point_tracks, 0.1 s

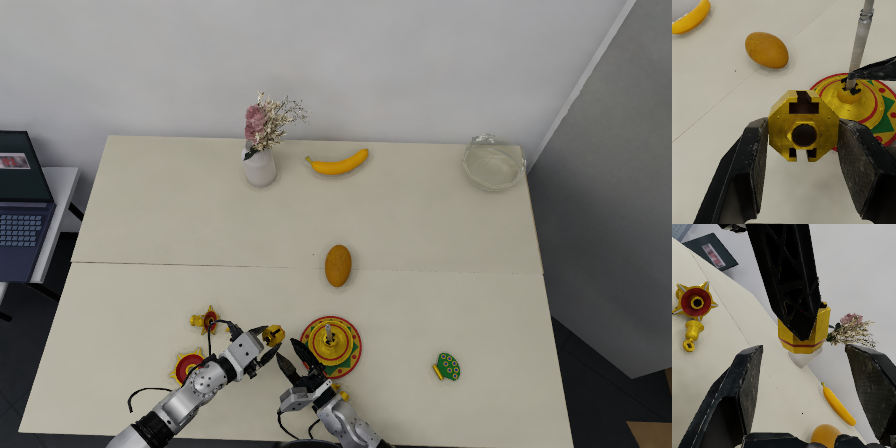R -101 260 967, -65 -74 21, 56 -64 -52, 50. L -135 234 966, 64 -35 69, 64 74 -21, 38. Camera 1107, -2 -46 -89
0: (324.5, 397.6, 0.942)
1: (278.6, 358.7, 0.986)
2: (296.0, 341.5, 0.949)
10: (223.7, 371.1, 0.883)
11: (279.1, 349.1, 0.959)
12: (261.9, 326.8, 0.972)

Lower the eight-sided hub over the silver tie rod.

0: (323.9, 397.7, 0.941)
1: (277.9, 358.8, 0.984)
2: (295.5, 341.5, 0.947)
10: (223.7, 371.1, 0.883)
11: (273.3, 341.7, 0.963)
12: (267.4, 334.0, 0.968)
